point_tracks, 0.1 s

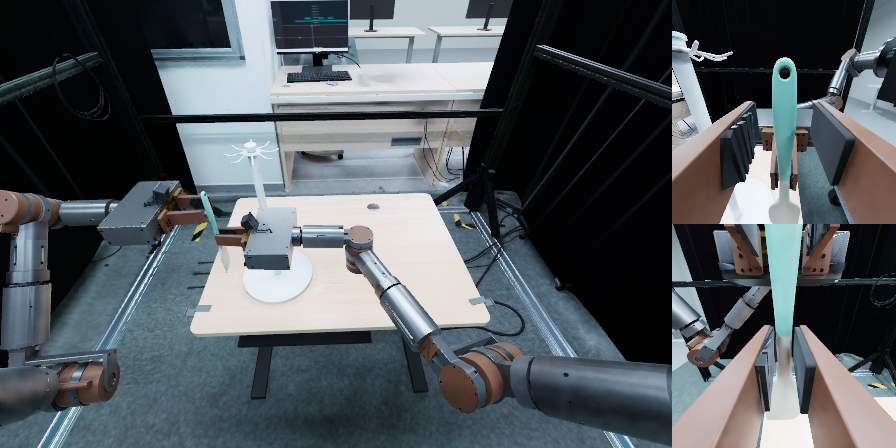R -233 26 604, -100 0 0, 0 -65 76, 12. L -257 -28 557, 100 -3 0, 2 65 -76, 37. Base. Camera 696, -1 -76 -65
0: (281.8, 236.5, 0.605)
1: (221.7, 241.8, 0.592)
2: (226.2, 231.2, 0.617)
10: (139.0, 211.3, 0.557)
11: (196.5, 218.7, 0.535)
12: (206.3, 200.6, 0.578)
base: (0.000, 0.000, 0.000)

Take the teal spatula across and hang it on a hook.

0: (281.8, 236.4, 0.604)
1: (222.6, 239.6, 0.596)
2: (225.4, 233.0, 0.612)
10: (140.3, 211.3, 0.557)
11: (198.0, 218.6, 0.536)
12: (207.5, 200.7, 0.578)
